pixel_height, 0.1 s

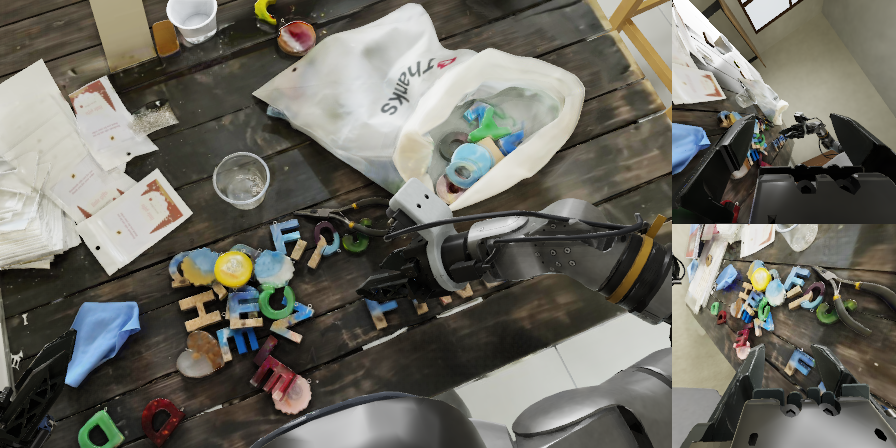R 47 636 148, -71 70 -2, 52 53 67, 51. L -251 543 57, 53 -12 84, 35 -87 -35, 81. Camera 701, 0 95 32, 100 0 0

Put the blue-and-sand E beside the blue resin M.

R359287056502480491499 L064351157500500500501
